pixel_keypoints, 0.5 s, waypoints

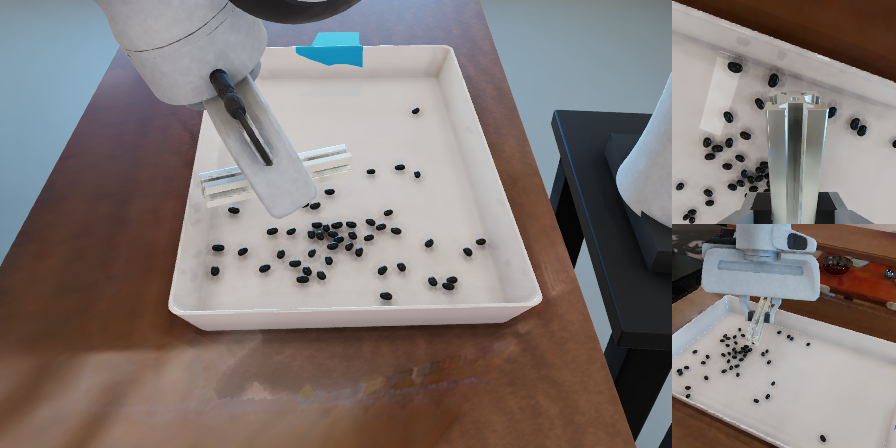R -47 -44 571, 35 61 71, -37 -60 71, 20. Camera 398, 1 -76 -65

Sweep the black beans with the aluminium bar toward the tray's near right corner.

R356313448436513453433487431
